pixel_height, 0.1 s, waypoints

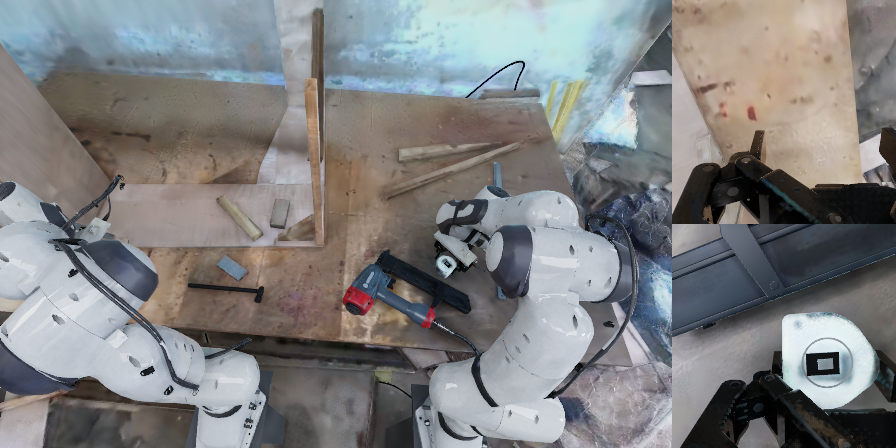R 390 1105 547, -20 97 -17, -64 0 77, 68. L -678 928 445, 0 100 0, -26 -1 -97, 88. Camera 1141, 1 84 54, 100 -1 0

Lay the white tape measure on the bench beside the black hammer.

R442255107500501500459 L092267212500499498501
